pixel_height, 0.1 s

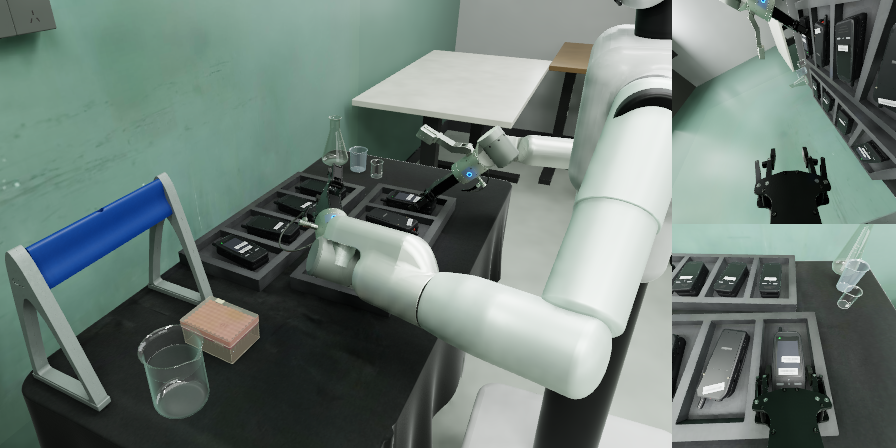R 211 616 1190, -63 71 31, 44 -1 90, 64. L -19 421 871, -9 0 100, -36 93 -3, 51. Camera 650, 0 50 87, 100 0 0

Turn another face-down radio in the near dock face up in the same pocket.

R418202034499499500501 L327189228499500500501
